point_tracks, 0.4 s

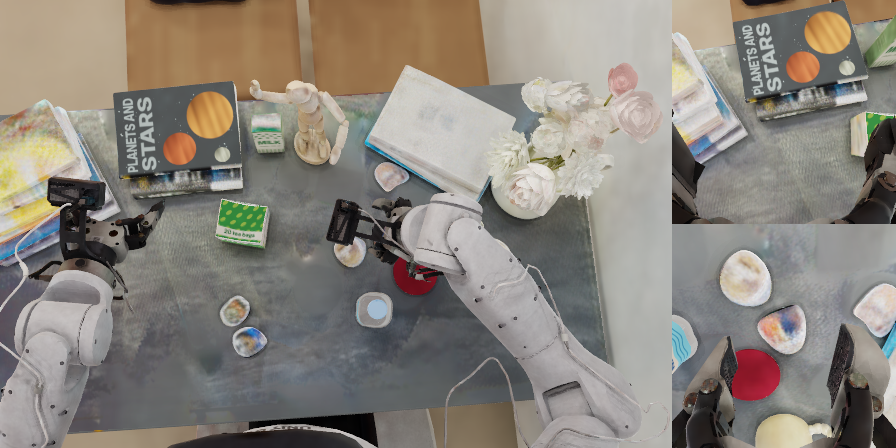R 75 10 1090, -34 -2 94, 25 -96 7, 71. L -334 -40 964, 4 -73 68, 100 9 3, 120. Camera 1183, 1 -15 -99
0: (410.4, 231.6, 0.977)
1: (372.7, 254.7, 1.087)
2: (385.5, 204.6, 1.093)
10: (95.7, 258.1, 0.882)
11: (165.0, 202.2, 0.966)
12: (73.7, 194.3, 0.962)

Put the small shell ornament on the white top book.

0: (386.5, 235.6, 0.998)
1: (363.9, 266.3, 1.109)
2: (365.4, 216.0, 1.119)
